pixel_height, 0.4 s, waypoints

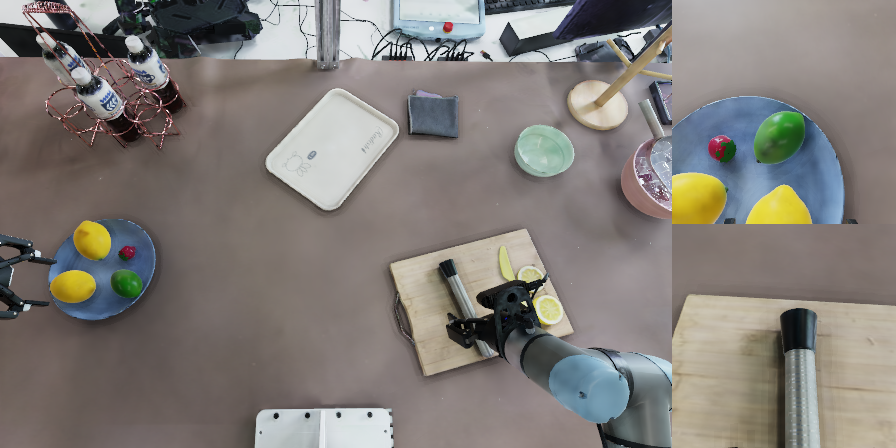R 287 780 98, -15 89 44, 94 0 33, 88. L -534 700 137, 47 88 4, 8 0 -100, 75. Camera 816, 1 94 35, 100 -1 0

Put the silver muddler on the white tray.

R469309036500499500460 L049283115499499500499
